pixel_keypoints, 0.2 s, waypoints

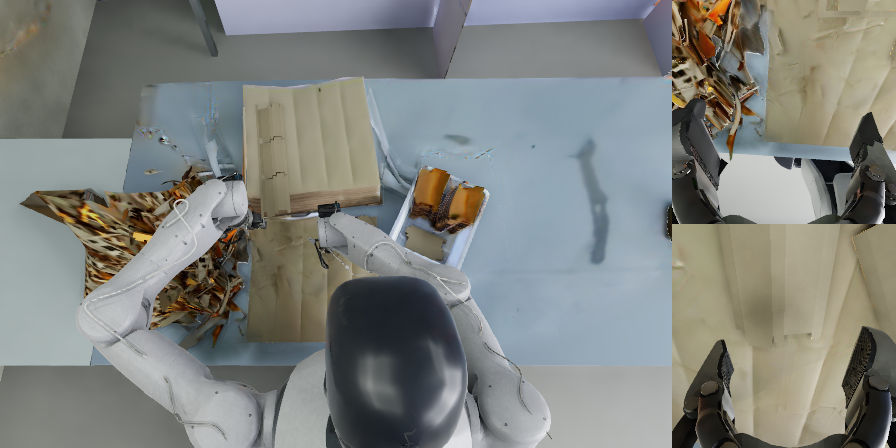R 6 75 1347, 0 22 97, 99 -13 2, 89. L -249 9 1169, -1 25 97, 99 -11 4, 100. Camera 1338, -1 -34 -94

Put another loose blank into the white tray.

R499527505481540505517534505 L400488500432501500388509500
